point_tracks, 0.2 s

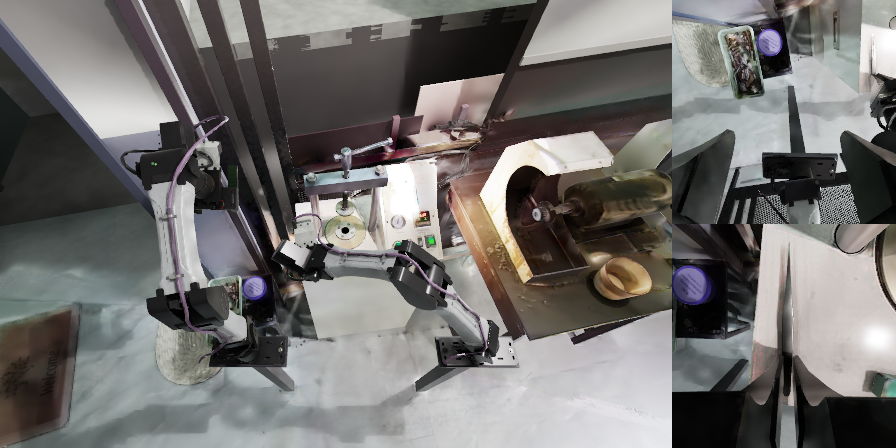R -84 119 1038, -13 -18 98, 97 -22 9, 7. L -289 -39 810, 2 9 100, 100 -2 -1, 87. Camera 959, -2 -53 -84
0: (311.5, 274.5, 0.921)
1: (304.9, 263.1, 1.037)
2: (313.4, 261.1, 1.039)
10: (195.8, 199.9, 0.691)
11: (239.1, 207.4, 0.810)
12: (195.4, 208.4, 0.811)

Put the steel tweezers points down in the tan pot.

0: (311.6, 270.0, 0.889)
1: (306.3, 258.2, 1.005)
2: (312.7, 256.7, 1.007)
10: (195.8, 199.9, 0.691)
11: (239.1, 207.4, 0.810)
12: (195.4, 208.5, 0.811)
